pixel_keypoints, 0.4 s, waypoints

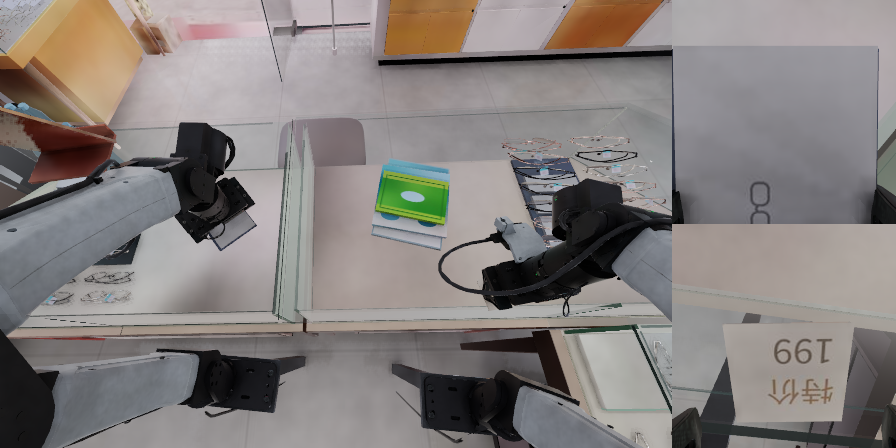R 314 119 485, 4 44 90, 98 -18 4, 79. L -241 -20 563, -23 13 97, 76 -60 26, 81. Camera 541, -4 -43 -90

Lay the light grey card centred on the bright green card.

R716571500644605500697589501 L452439428479444436435466464
